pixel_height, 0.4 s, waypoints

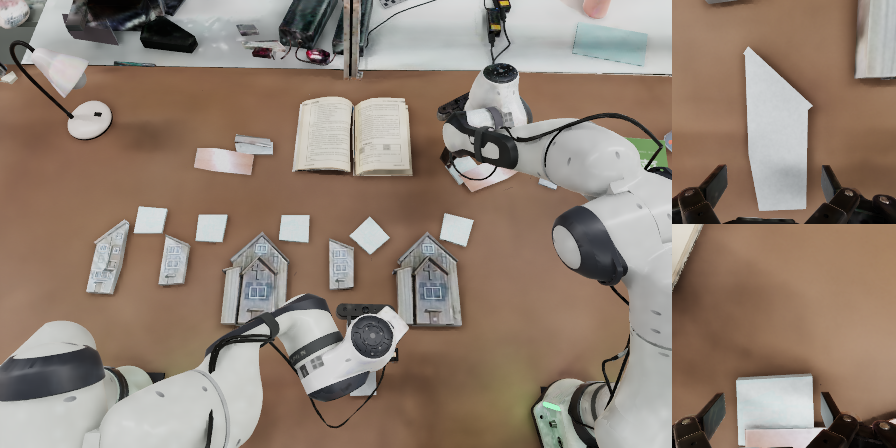R 341 1101 651, 1 100 -1, 86 0 52, 87. L 45 1060 98, -1 100 0, 100 1 -2, 87. Camera 1129, -1 93 38, 100 1 0

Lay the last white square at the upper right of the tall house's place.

R458162006500500501500 L362359069500500500500
